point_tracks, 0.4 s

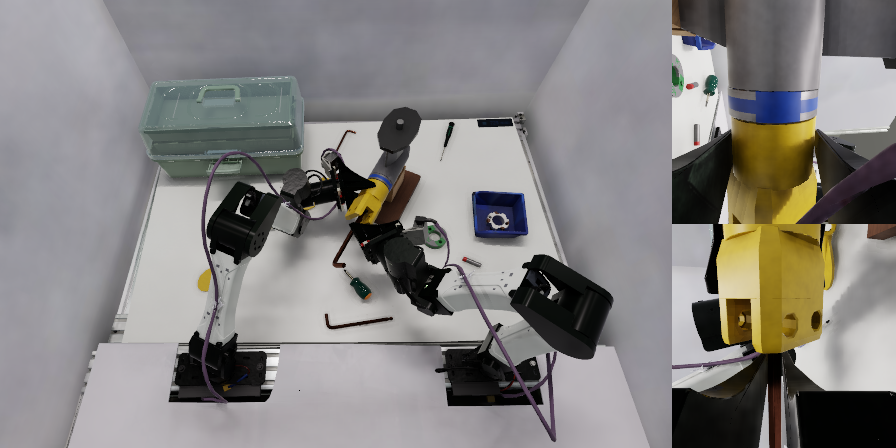R 49 7 914, -35 -68 65, 28 59 76, 10. L 87 -76 963, 98 -21 -2, -14 -58 -81, 63. Camera 946, -2 -50 -87
0: (378.6, 265.7, 0.836)
1: (355.5, 223.2, 0.903)
2: (358.5, 230.7, 0.926)
10: (323.7, 203.4, 0.965)
11: (370.6, 181.7, 0.930)
12: (372.9, 203.4, 0.996)

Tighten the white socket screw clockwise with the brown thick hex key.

0: (378.6, 265.7, 0.836)
1: (356.0, 224.5, 0.907)
2: (358.0, 229.5, 0.922)
10: (323.6, 205.1, 0.969)
11: (369.2, 179.2, 0.927)
12: (373.1, 206.9, 1.006)
